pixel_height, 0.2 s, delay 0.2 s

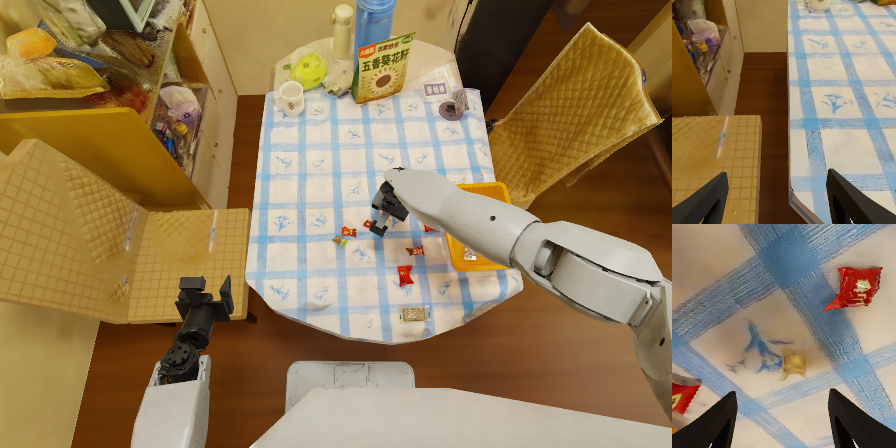R 167 896 433, 9 99 14, -86 1 50, 55. L -284 771 188, 0 47 89, 100 0 0, 61. Base. Head 0 66. Camera 959, 0 92 40, 100 0 0

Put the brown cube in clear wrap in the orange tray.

R389211059500501500501 L215281188500500500501 B500500500
